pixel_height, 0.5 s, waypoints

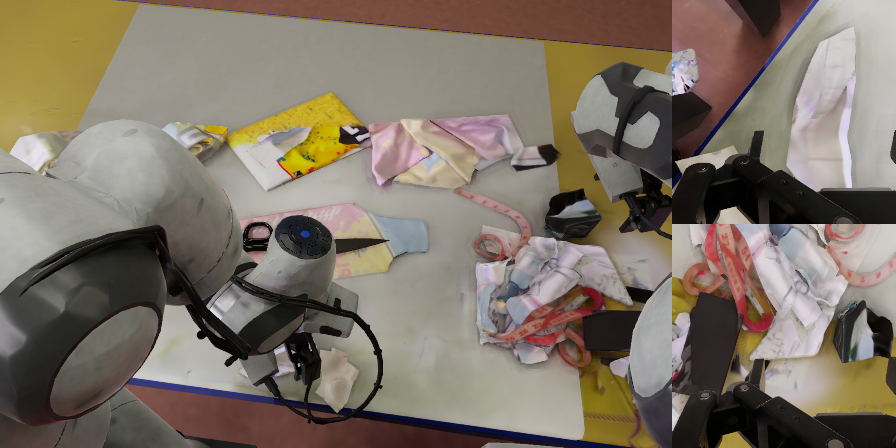R 414 749 478, 0 100 0, -18 0 98, 88. L -81 940 311, -13 99 -9, -52 2 86, 88. Camera 968, 0 86 51, 100 0 0

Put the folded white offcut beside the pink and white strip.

R612204219500500500499 L288357011500499502499
